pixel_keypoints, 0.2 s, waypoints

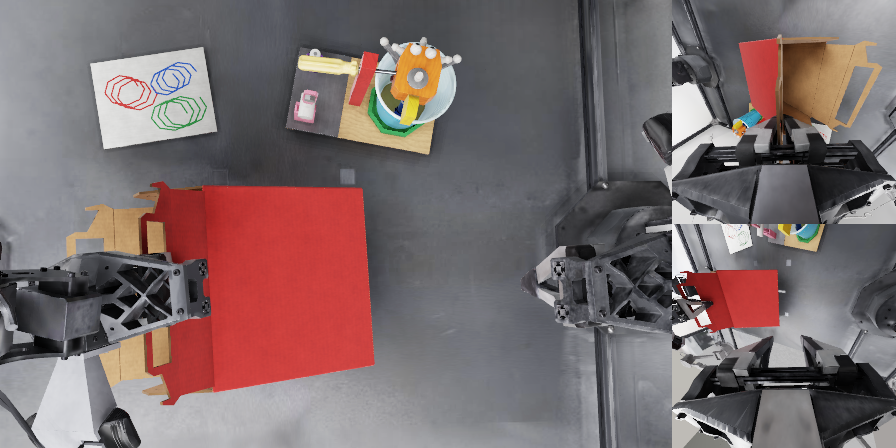R 186 47 552, -49 7 87, 87 -5 50, 46. L -148 56 601, 34 -3 94, -93 8 35, 2. Camera 867, 7 -6 -100

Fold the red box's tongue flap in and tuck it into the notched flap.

R851591485691594492750584492 L249618476338590477354589479
